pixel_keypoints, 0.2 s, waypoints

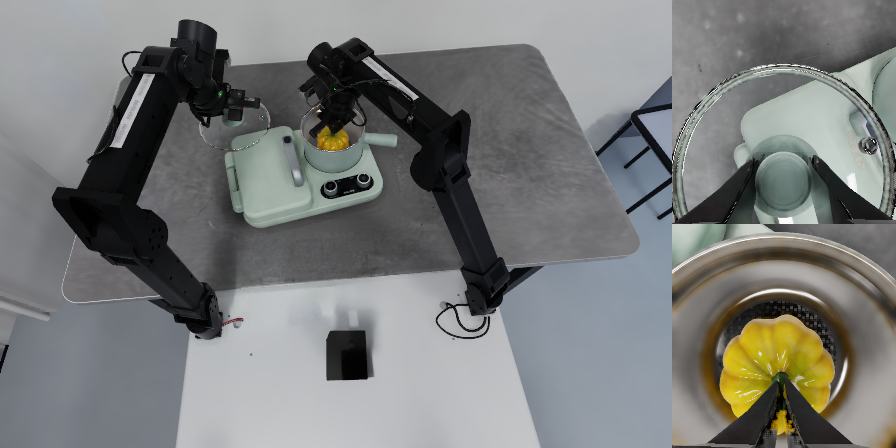R -5 -232 894, -13 28 95, 69 -66 29, 2. L -226 -240 776, 9 -5 100, 99 12 -8, 30. Camera 816, -2 -46 -89

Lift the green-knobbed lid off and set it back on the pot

R505319504496365505500360502 L371309500400335502392333498
